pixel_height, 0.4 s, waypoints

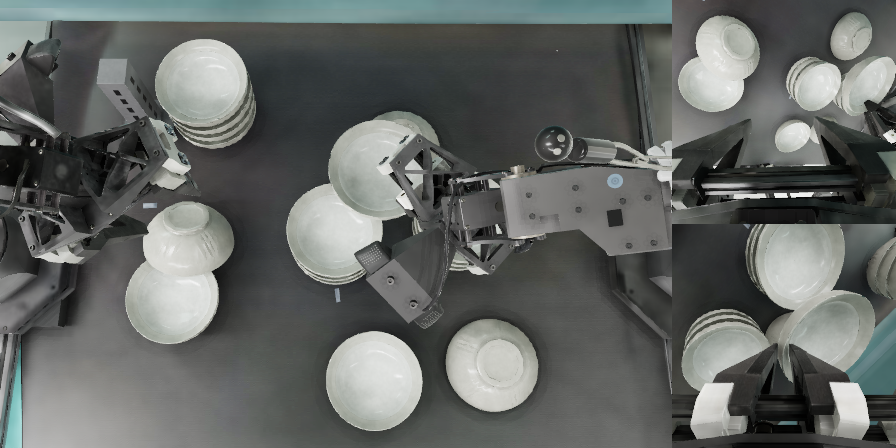R 79 633 196, -29 91 28, -67 -40 62, 10. L -171 545 166, 36 93 12, 81 -37 45, 63. Camera 799, -1 96 26, 100 1 0

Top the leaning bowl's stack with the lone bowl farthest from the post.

R377235170502476500490 L164209257500501499501
